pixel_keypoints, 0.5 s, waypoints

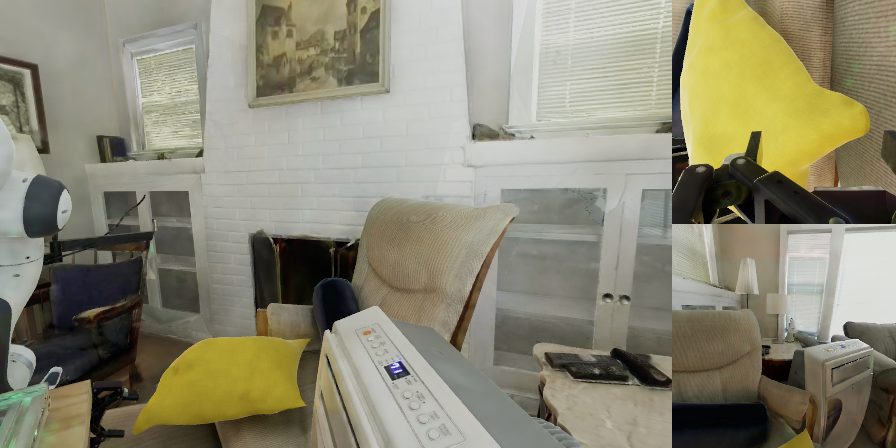R -500 469 857, 79 33 52, -35 94 -7, 87. Camera 532, -1 -99 -14

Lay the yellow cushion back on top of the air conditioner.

R235797496301761490288829496
